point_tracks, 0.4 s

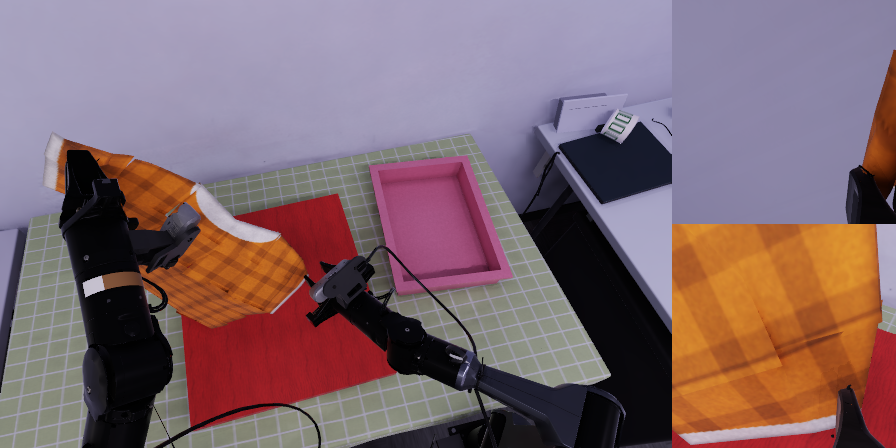R -33 93 793, -62 -40 67, 73 -61 31, 33. L -273 -62 461, -37 -89 26, -56 44 70, 11. Camera 1015, 0 -52 -86
0: (360.8, 308.7, 0.712)
1: (307.4, 283.4, 0.785)
2: (328.6, 265.0, 0.802)
10: (107.6, 268.4, 0.429)
11: (79.8, 173.7, 0.472)
12: (83.8, 158.1, 0.450)

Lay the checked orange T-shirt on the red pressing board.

0: (348.5, 316.4, 0.720)
1: (299.7, 283.6, 0.793)
2: (322.1, 267.6, 0.807)
10: (107.5, 268.3, 0.429)
11: (80.5, 171.0, 0.468)
12: (83.0, 161.0, 0.454)
